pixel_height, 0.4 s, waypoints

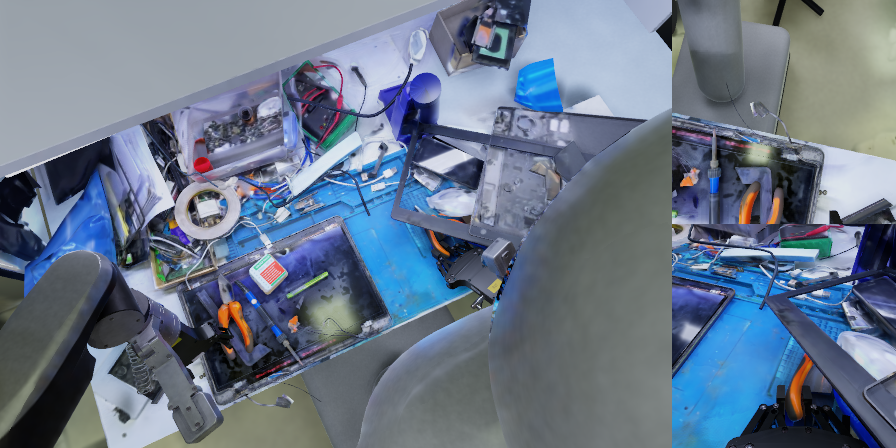R 200 797 180, -60 45 66, 74 0 68, 15. L -206 721 -9, 19 95 -25, -77 -1 -63, 67. Camera 819, 0 96 28, 100 0 0

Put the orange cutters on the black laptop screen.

R443254037505500505485 L207357098500500500501
